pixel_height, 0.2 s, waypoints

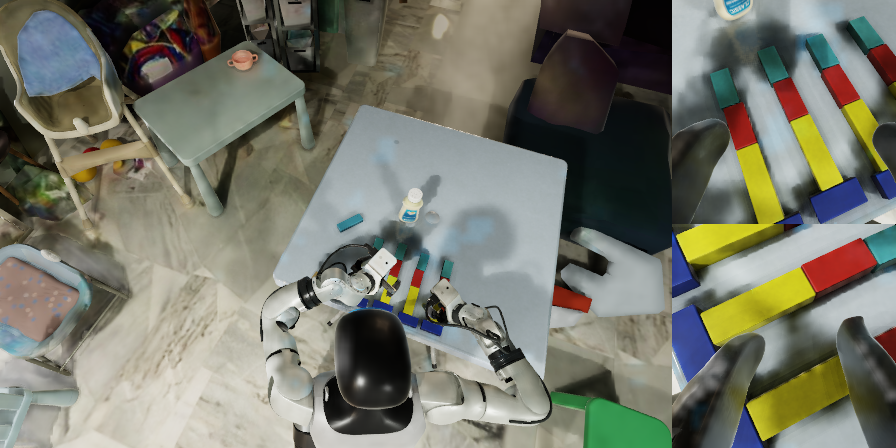R 256 969 281, -42 76 50, 76 -1 65, 49. L 123 885 339, 53 68 51, 69 1 -72, 77. Camera 1019, 0 88 47, 100 0 0

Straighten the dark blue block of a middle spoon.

R422314049496462495501 L384271133500500500501
